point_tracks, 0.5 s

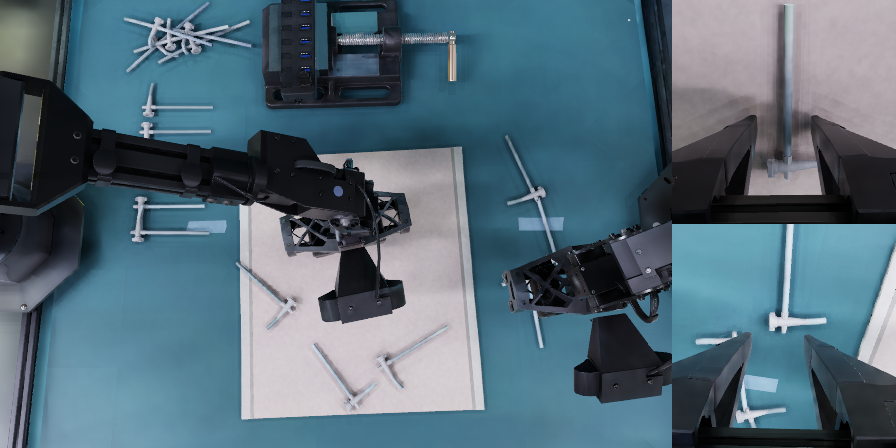R 258 77 690, 3 22 98, -99 15 0, 30. L 11 16 783, 0 21 98, -98 19 -4, 29. Camera 784, -3 -22 -97
0: (597.9, 276.4, 0.573)
1: (577.8, 286.7, 0.690)
2: (535.9, 293.0, 0.690)
10: (344.8, 215.7, 0.666)
11: (325.8, 239.9, 0.782)
12: (362.0, 232.8, 0.784)

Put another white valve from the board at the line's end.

0: (598.0, 276.4, 0.573)
1: (578.0, 286.7, 0.690)
2: (535.7, 292.9, 0.690)
10: (345.2, 215.8, 0.667)
11: (337.5, 237.7, 0.783)
12: (352.2, 234.8, 0.784)
